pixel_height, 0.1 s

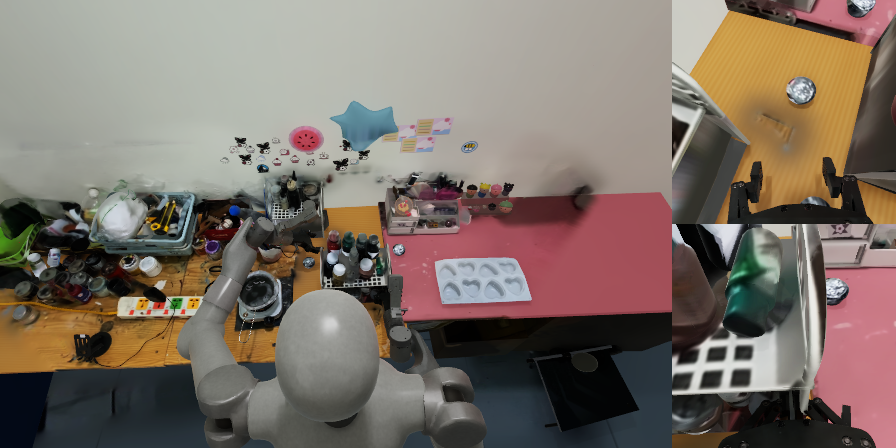R 138 1114 481, -5 50 86, 100 0 5, 3. L -103 1093 657, 63 72 30, 43 0 -90, 58. Camera 1191, -2 83 56, 100 3 0

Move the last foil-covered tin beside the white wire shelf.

R385289078500500500497 L322241087500502501501
